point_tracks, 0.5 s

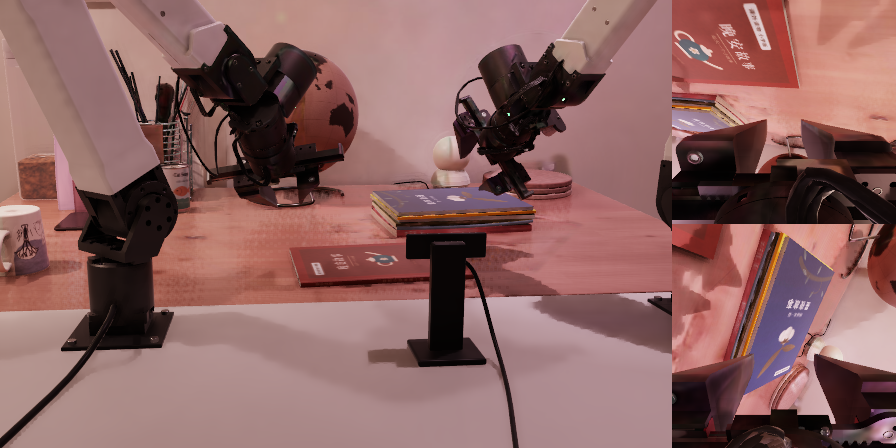R 208 -81 1111, -20 37 91, -45 -86 25, 55. L -64 -32 969, 14 51 85, -99 15 7, 30. Camera 296, 0 -97 -24
0: (506.4, 132.5, 1.002)
1: (486.2, 191.5, 1.102)
2: (461.6, 150.0, 1.120)
10: (267.2, 145.0, 0.867)
11: (268.7, 202.4, 0.970)
12: (306.0, 196.5, 0.967)

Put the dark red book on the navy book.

0: (510.5, 140.0, 0.966)
1: (488.3, 197.0, 1.067)
2: (454.5, 169.6, 1.072)
10: (269.8, 146.9, 0.867)
11: (271.3, 204.0, 0.971)
12: (307.8, 198.2, 0.968)
